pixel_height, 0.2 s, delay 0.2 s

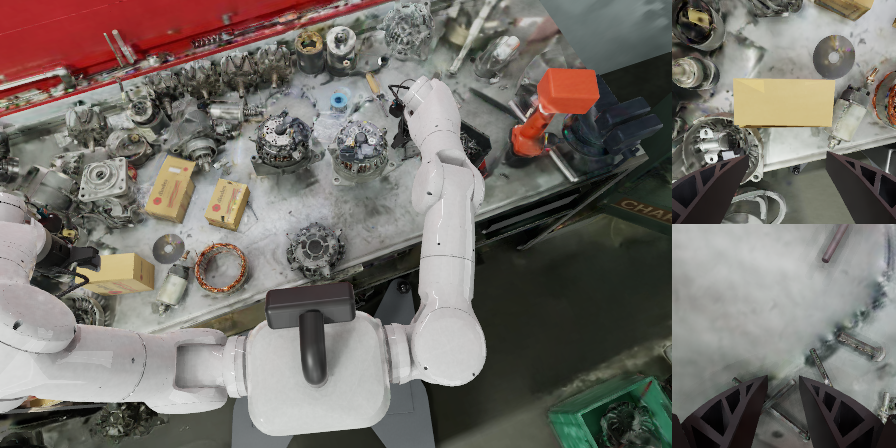R 196 1136 679, -8 98 18, 67 -8 74, 25. L -548 917 238, 0 100 0, 99 0 12, 70. Camera 1150, -1 94 35, 100 1 0

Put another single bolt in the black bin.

R406141014500500500475 L081269233500500500501
